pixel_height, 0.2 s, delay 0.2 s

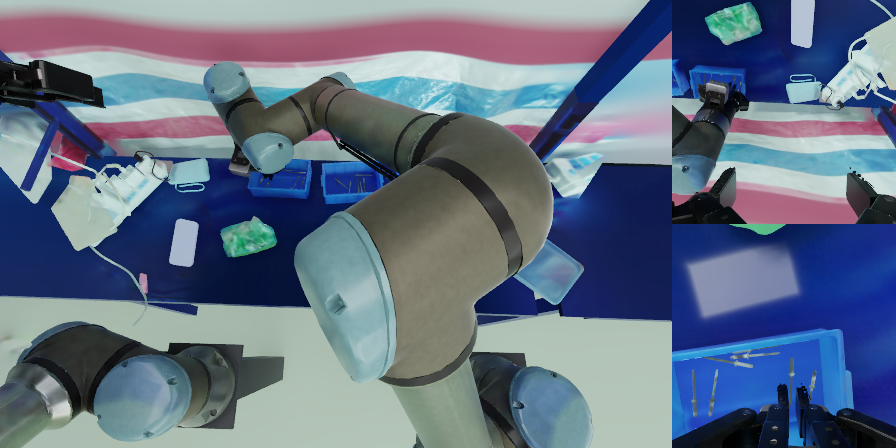R -193 739 426, 0 100 1, -97 0 23, 9. L -360 334 306, 2 87 49, -100 2 1, 88. Camera 768, -2 93 36, 100 3 0

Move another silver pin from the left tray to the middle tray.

R269174023499501500501
